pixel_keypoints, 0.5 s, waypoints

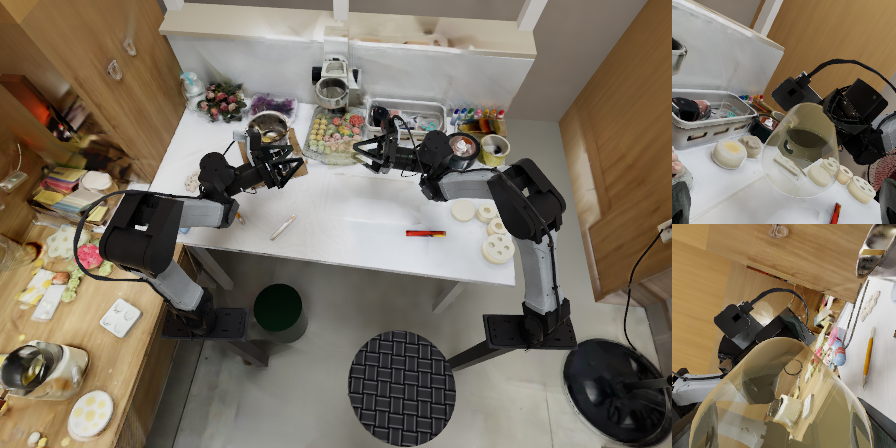R 54 -181 913, -99 -16 -1, -3 13 99, 66. L -106 -166 887, 89 -44 13, 35 48 -80, 92. Camera 933, -2 -46 -89

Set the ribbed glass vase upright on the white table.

R570393477525370472520382463 L422419507472405493466380489
